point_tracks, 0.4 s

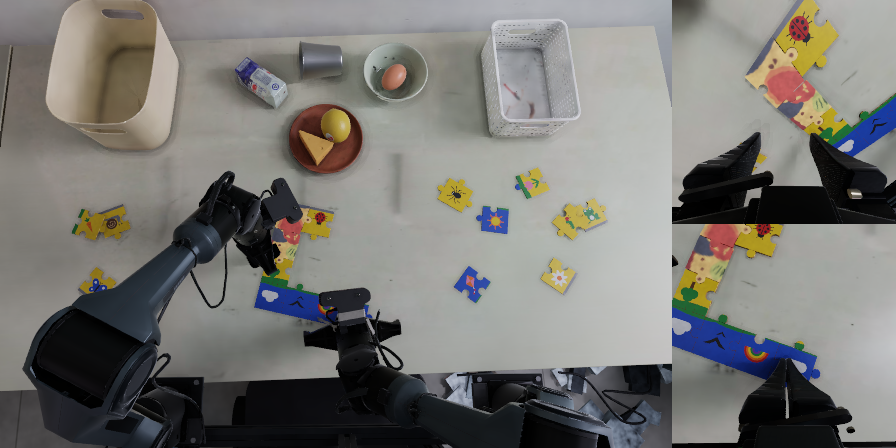R 23 170 801, -6 -18 98, 99 -11 4, 0. L -146 27 814, -1 23 97, 47 86 -20, 67. Camera 834, 0 -21 -98
0: (355.8, 346.1, 0.683)
1: (343.4, 316.8, 0.801)
2: (354.1, 315.5, 0.802)
10: (246.0, 223.5, 0.697)
11: (268.4, 259.0, 0.805)
12: (248.0, 218.6, 0.822)

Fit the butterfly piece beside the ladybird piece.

0: (355.7, 345.9, 0.687)
1: (344.7, 317.3, 0.805)
2: (355.4, 316.1, 0.805)
10: (208.9, 231.2, 0.685)
11: (244.4, 259.4, 0.797)
12: (210.0, 229.0, 0.808)
